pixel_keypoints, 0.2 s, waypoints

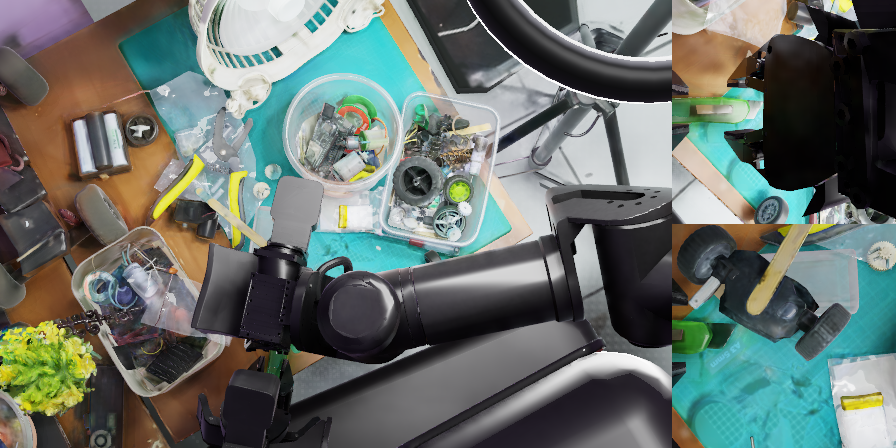R -60 103 1210, 0 17 98, 98 19 -3, 35. L -72 168 1187, 13 -56 82, 98 19 -3, 19. Camera 1246, 0 -18 -98

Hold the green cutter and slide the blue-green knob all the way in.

R443628517424635515474650515 L416830519451721517422713517
